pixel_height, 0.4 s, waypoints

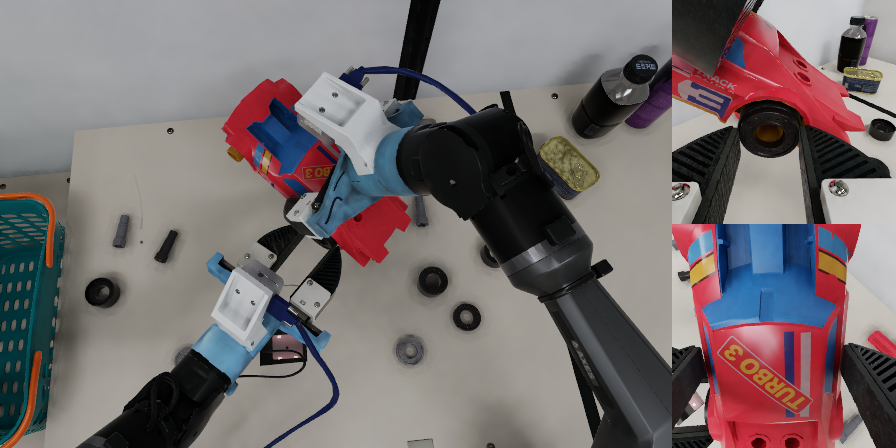R -17 495 241, -48 81 34, 60 1 80, 94. L -31 554 168, 57 22 79, 81 0 -58, 39. Camera 723, -1 94 33, 100 1 0

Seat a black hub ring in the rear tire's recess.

R325172228500500500459 L314244168502501498515
